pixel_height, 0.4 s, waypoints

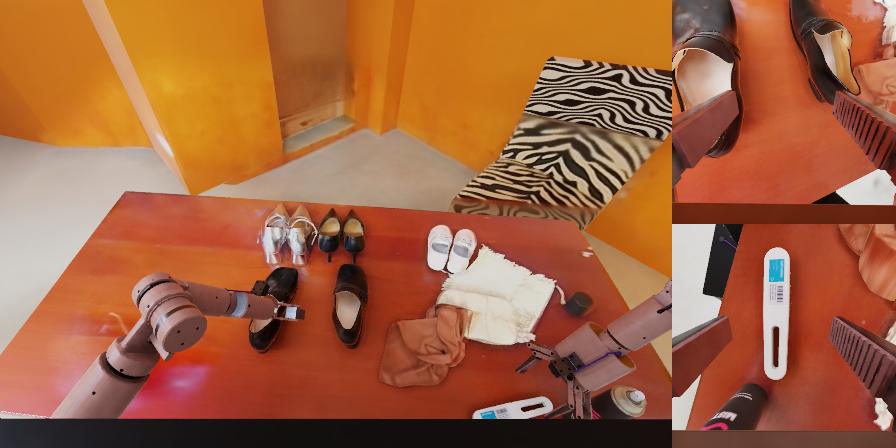R 399 715 193, -39 91 -17, -20 10 98, 81. L -112 665 346, 42 84 34, 90 -34 -27, 79. Base. Camera 803, 0 73 68, 100 0 0

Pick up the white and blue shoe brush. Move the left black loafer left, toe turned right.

R519407052502501501473 L274312107493487527460 B500500500
